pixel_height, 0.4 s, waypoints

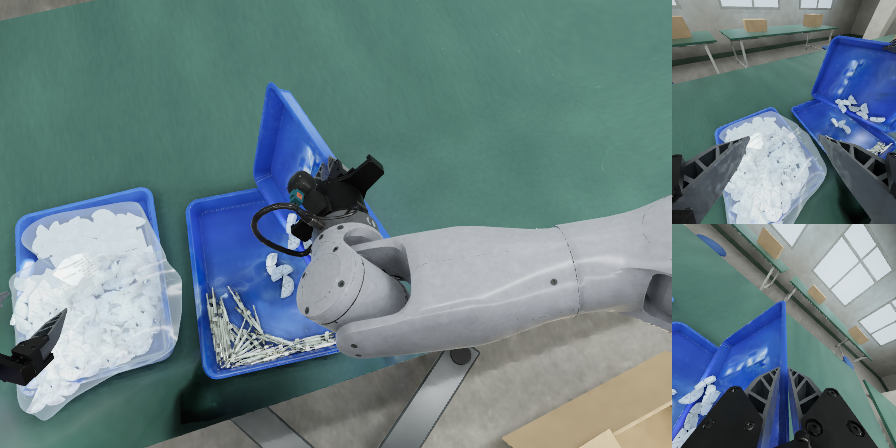R -10 586 353, -11 43 90, 69 -61 38, 6. L -383 619 158, 23 57 79, 96 -2 -26, 83. Camera 858, 0 91 41, 100 0 0

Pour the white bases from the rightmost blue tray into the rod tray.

R273174284518478476494
